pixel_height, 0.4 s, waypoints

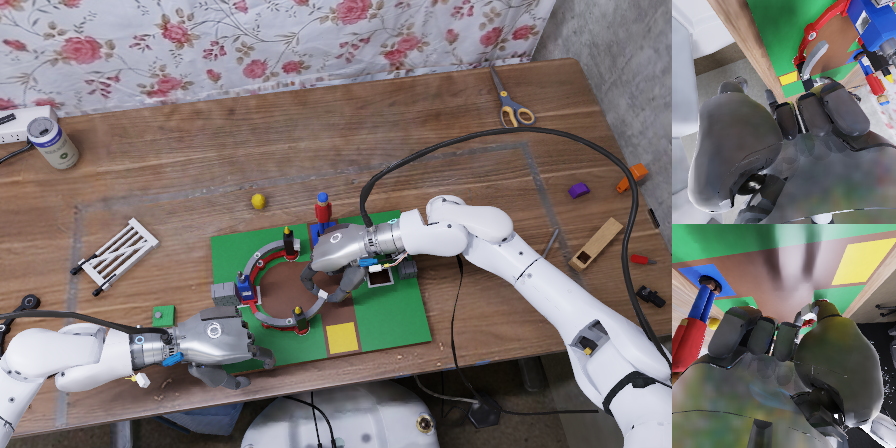R -23 962 337, -12 96 -26, 85 -4 -52, 16, tips -65 -152 223, -62 -177 225, -24 -140 128, -9 -151 127, 10 -155 115. L -138 926 187, 26 96 -8, 76 -16 63, 32, tips -68 152 208, -67 193 209, -31 151 116, -11 156 108, 6 158 101. Camera 1037, 0 89 45, 100 0 0

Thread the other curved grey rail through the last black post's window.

R326297076504511503484 L256372111500500500501t500500500r500500500l500500500
